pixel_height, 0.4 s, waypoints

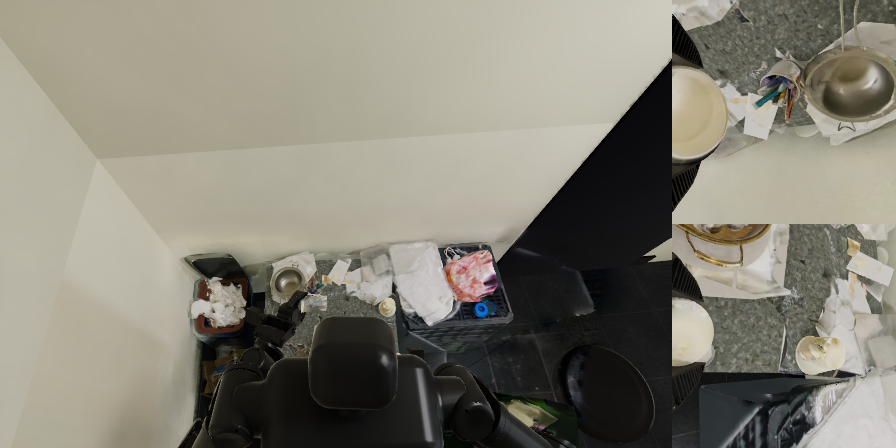R 226 1379 286, -18 76 63, 98 14 12, 48. L -102 1288 463, 38 64 67, 11 -75 65, 71. Camera 1495, 1 85 52, 100 -1 0

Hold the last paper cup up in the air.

R399363113501499490493 L304302208500500500493
